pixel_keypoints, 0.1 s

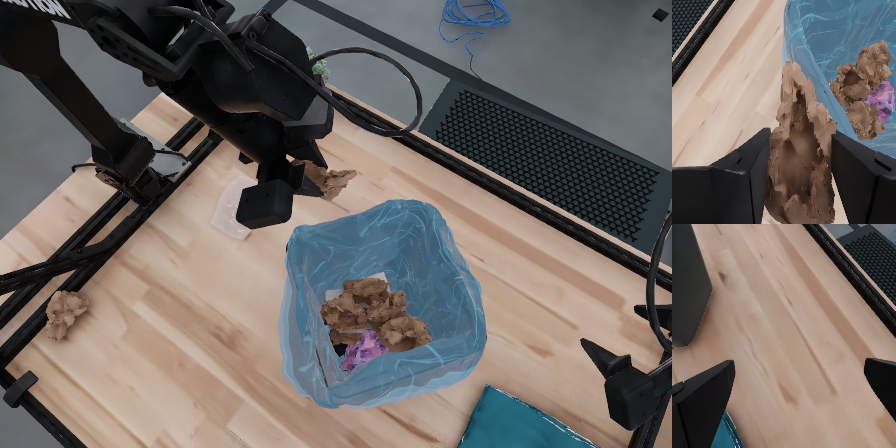R 331 125 505, -31 -24 92, 88 -43 18, 79. L -24 -53 498, 54 40 74, -9 90 -43, 30. Camera 710, -1 -41 -91

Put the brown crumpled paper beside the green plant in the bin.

R880749500745691499812628501 L419356471486476476492424473
